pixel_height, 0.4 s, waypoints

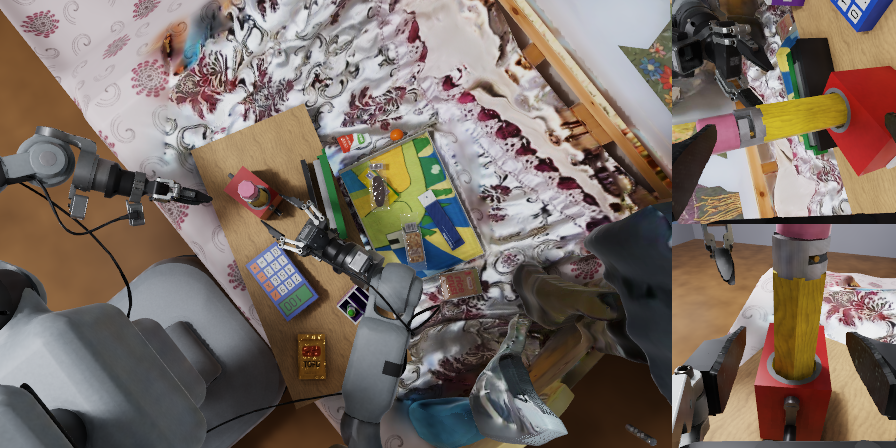R -143 1125 83, -81 25 54, 55 0 83, 65. L -273 1103 99, 89 41 -18, -42 91 3, 100. Camera 1390, -1 100 5, 100 1 0

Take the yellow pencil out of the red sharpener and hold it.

R256197251499498501495 L208201288500500500501
